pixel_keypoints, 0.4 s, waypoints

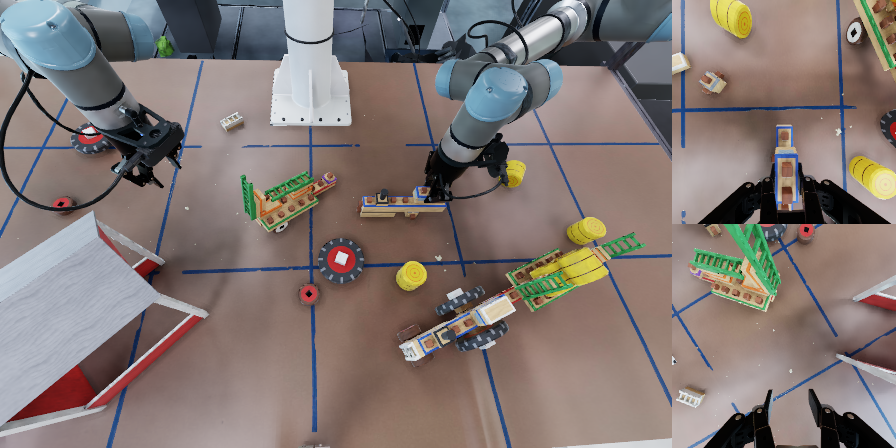R -373 -110 616, -5 42 91, -46 79 -39, 55. L 234 -77 709, -5 43 90, 3 91 -42, 32. Camera 700, 5 -42 -90

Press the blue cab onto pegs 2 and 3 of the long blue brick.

R300368500345406502320446498 L609414505591467508589446502
